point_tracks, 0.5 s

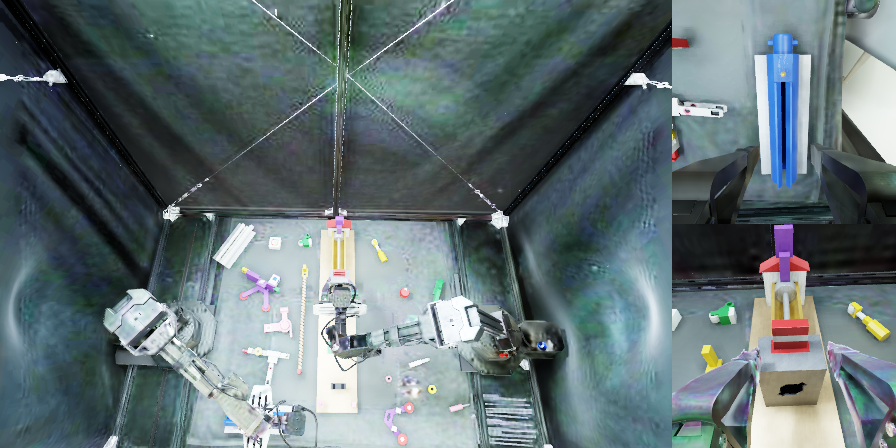R 10 180 1130, -1 -71 70, 100 1 2, 50. L -200 505 970, -8 46 89, -4 89 -46, 44. Camera 1216, 2 -45 -89
0: (340.2, 319.3, 1.046)
1: (327.8, 283.7, 1.129)
2: (351.1, 283.7, 1.131)
10: (253.4, 419.9, 0.864)
11: (257.0, 433.8, 0.955)
12: (260.3, 405.8, 0.985)

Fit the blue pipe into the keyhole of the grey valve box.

0: (340.2, 319.3, 1.046)
1: (327.7, 283.7, 1.130)
2: (351.2, 283.7, 1.131)
10: (254.5, 420.4, 0.875)
11: (256.5, 433.6, 0.967)
12: (259.6, 405.6, 0.996)
